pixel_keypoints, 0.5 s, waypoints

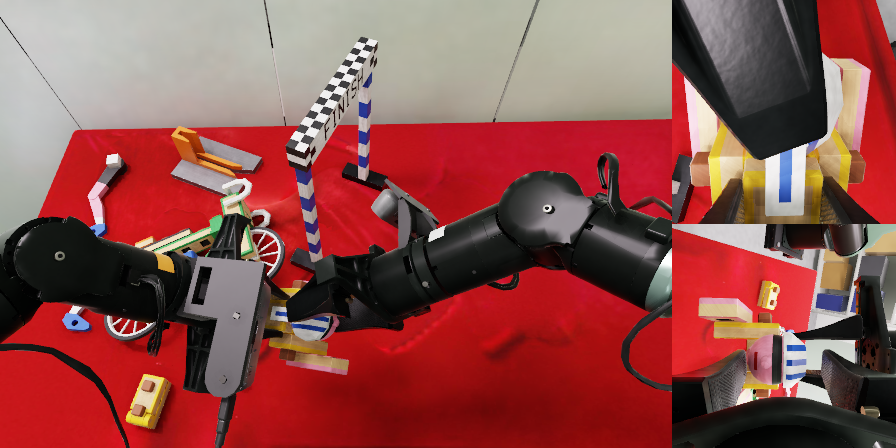R -15 88 467, -78 40 47, -60 -31 -74, 60. L -66 93 488, 59 33 73, -15 94 -30, 31. Camera 693, -4 -52 -85

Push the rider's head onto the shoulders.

R618551472532630481479606472 L340594501435649510438620491
